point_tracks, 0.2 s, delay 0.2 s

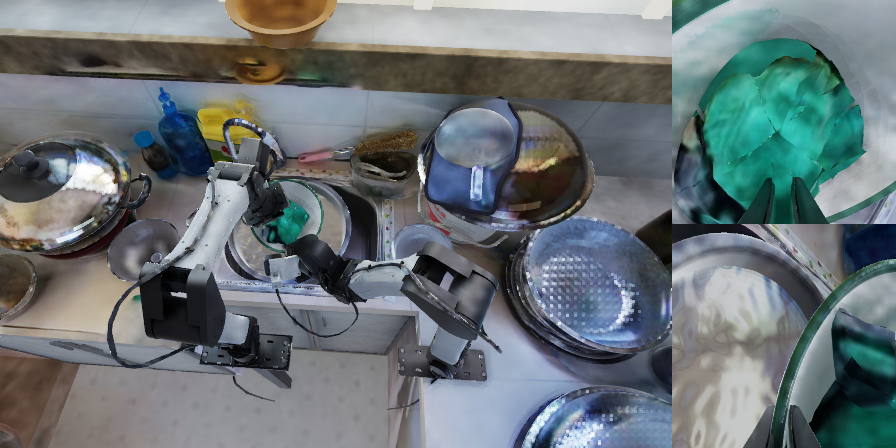R -123 62 906, -63 -26 73, -6 -93 -37, 7. L -142 -24 874, 19 23 95, 89 -45 -7, 9. Camera 916, 0 -49 -87
0: (315.3, 265.1, 0.819)
1: (287.8, 253.6, 0.911)
2: (286.7, 243.9, 0.901)
10: (257.4, 199.3, 0.760)
11: (282.5, 211.3, 0.873)
12: (272.1, 216.8, 0.875)

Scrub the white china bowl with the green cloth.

0: (316.1, 265.2, 0.819)
1: (289.0, 252.2, 0.911)
2: (288.2, 245.0, 0.904)
10: (274.9, 204.5, 0.762)
11: (295.3, 216.5, 0.877)
12: (288.0, 220.1, 0.878)
